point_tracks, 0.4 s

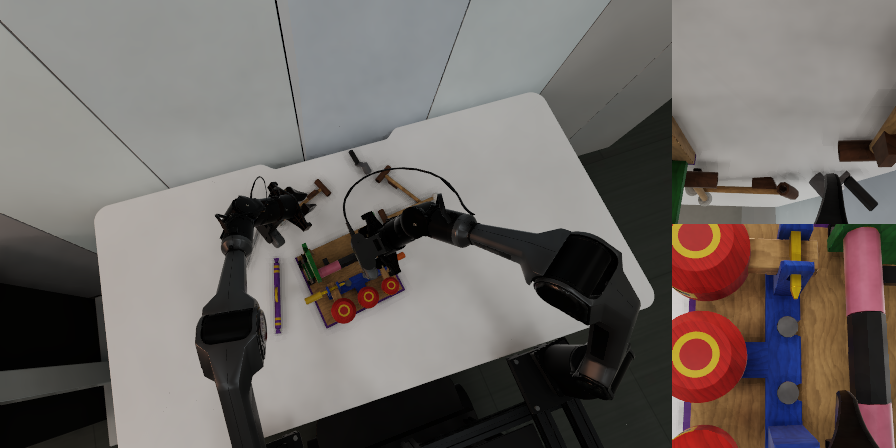R 62 65 836, -47 32 82, -43 -90 11, 45. L -75 -54 923, 52 -17 83, -63 -74 24, 30. Camera 916, 0 -31 -95
0: (394.4, 237.0, 0.737)
1: (369.1, 265.0, 0.832)
2: (356.9, 239.6, 0.839)
10: (275.2, 209.3, 0.823)
11: (300.4, 195.7, 0.929)
12: (312.5, 209.9, 0.917)

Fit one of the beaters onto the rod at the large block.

0: (394.3, 237.0, 0.737)
1: (369.0, 265.1, 0.832)
2: (356.8, 239.6, 0.839)
10: (268.6, 209.1, 0.832)
11: (293.5, 193.8, 0.938)
12: (306.2, 207.6, 0.926)
